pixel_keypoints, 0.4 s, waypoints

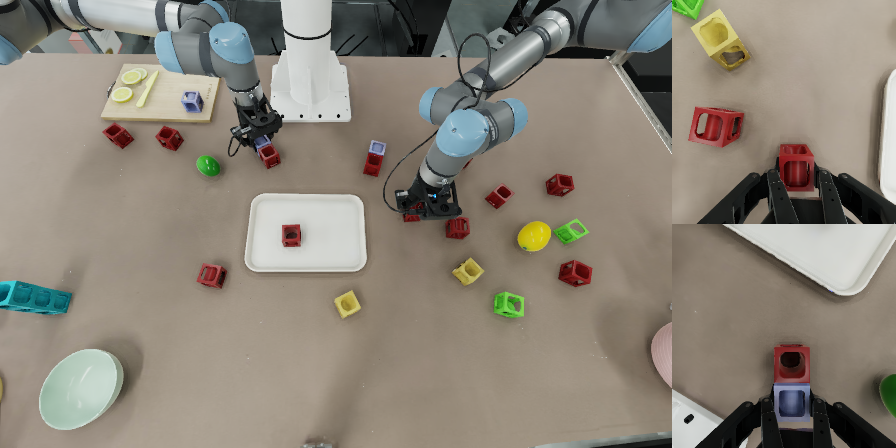R -221 -236 837, -5 42 91, -84 48 -26, 46. L 210 -38 769, -4 41 91, -100 6 -7, 45. Camera 700, 5 -41 -91

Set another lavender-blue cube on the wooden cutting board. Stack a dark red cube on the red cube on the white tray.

R417335498430379493423384505 L591444500572479502581478498
